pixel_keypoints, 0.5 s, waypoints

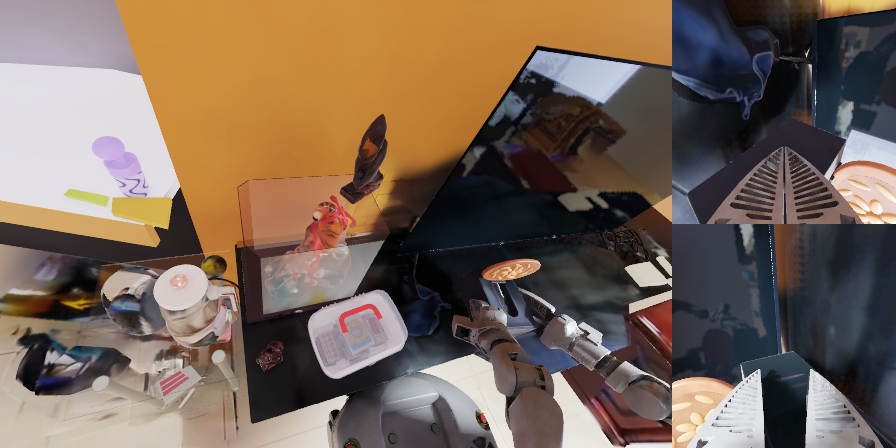R 584 246 896, -43 -46 78, -13 88 45, 60. L 431 247 857, 22 -17 96, 10 -98 -19, 0. Camera 888, 19 -61 -77

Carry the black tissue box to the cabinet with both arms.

R707664552678609547667639548 L650648566642616556640624556
